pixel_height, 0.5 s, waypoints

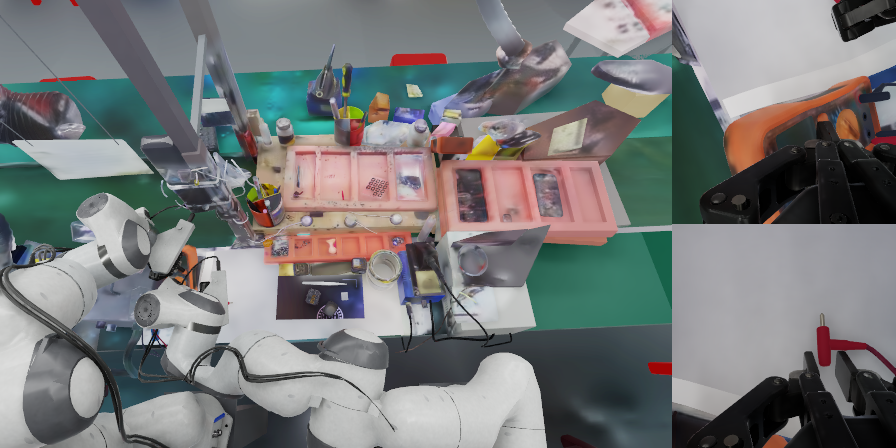R -366 1124 224, 12 97 22, 11 21 -97, 21. L -456 1027 306, 15 98 -11, -33 -5 -94, 0. Camera 1141, -1 92 39, 100 1 0

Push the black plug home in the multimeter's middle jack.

R218305024500500501500 L183271093501500501500
